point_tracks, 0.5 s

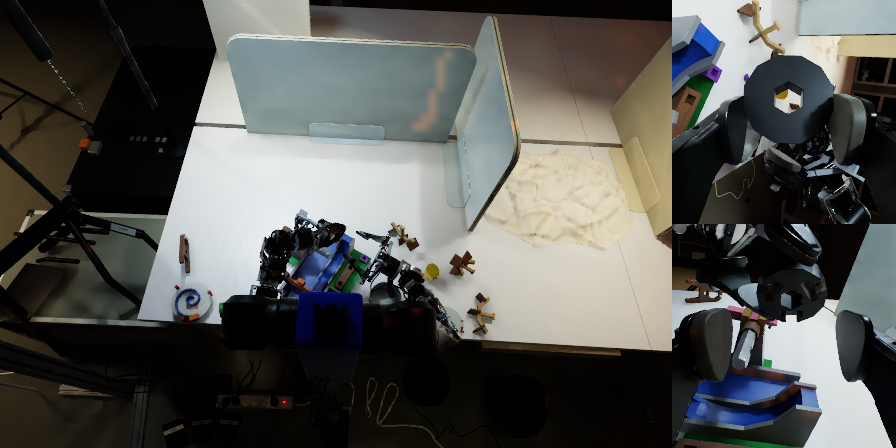R 51 60 1187, -86 -51 7, 52 -83 20, 71. L -1 31 1186, 81 -10 58, 48 -47 -74, 58. Camera 1278, 1 -48 -88
0: (389.4, 266.1, 1.178)
1: (345.7, 258.0, 1.178)
2: (361.5, 231.6, 1.196)
10: (300.2, 239.7, 1.117)
11: (342.2, 228.5, 1.157)
12: (329.4, 240.6, 1.215)

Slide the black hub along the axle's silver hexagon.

0: (385.0, 261.1, 1.180)
1: (341.3, 253.1, 1.182)
2: (357.5, 226.4, 1.199)
10: (300.3, 239.5, 1.116)
11: (341.1, 229.3, 1.162)
12: (330.6, 239.4, 1.210)
